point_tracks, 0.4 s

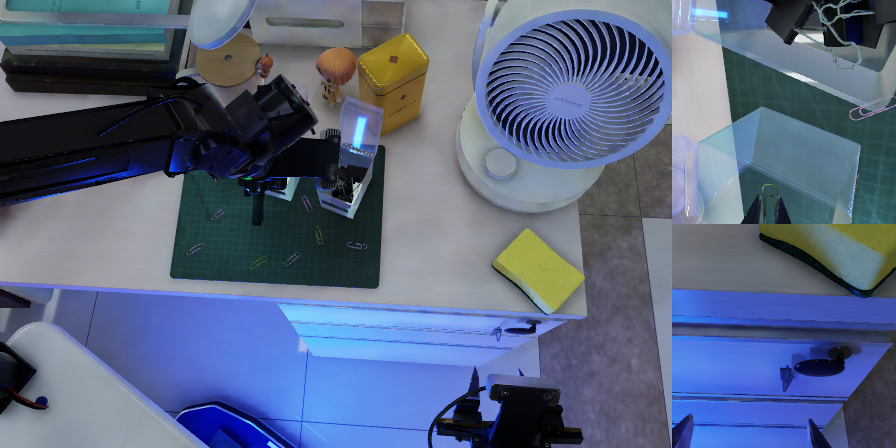R 208 199 714, 8 -65 76, 100 6 -5, 53. L -83 -85 748, 16 -5 99, -8 99 7, 6. Camera 735, -5 -34 -94
0: (512.5, 469.3, 0.623)
1: (468.8, 376.0, 0.716)
2: (525.8, 380.1, 0.712)
10: (246.7, 154.9, 0.629)
11: (273.9, 170.9, 0.749)
12: (275.3, 151.4, 0.747)

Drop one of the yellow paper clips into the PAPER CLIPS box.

0: (512.6, 469.3, 0.623)
1: (468.7, 375.9, 0.716)
2: (526.1, 380.0, 0.712)
10: (247.3, 152.7, 0.629)
11: (275.8, 164.8, 0.748)
12: (276.7, 149.9, 0.747)
